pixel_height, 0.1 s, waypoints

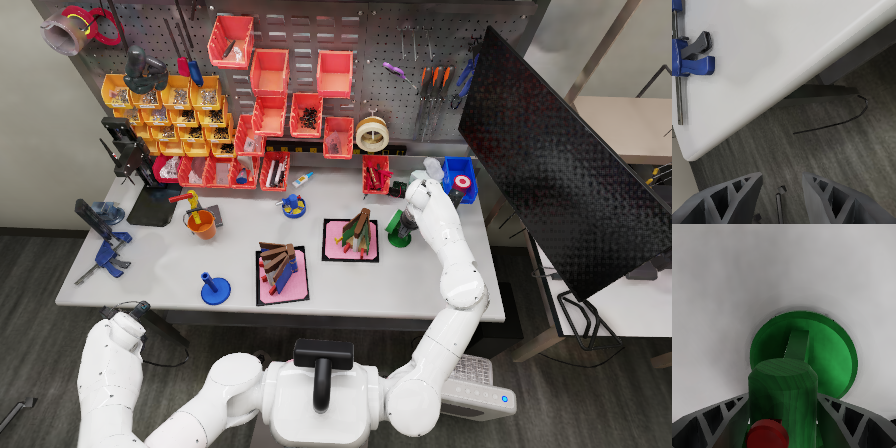R 263 1114 708, 0 97 24, -56 20 -81, 34. L -615 1045 329, -43 81 39, 68 58 -45, 21. Camera 1198, 1 84 54, 100 -1 0

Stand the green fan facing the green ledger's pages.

R403227084489500484466 L126322154500500500501
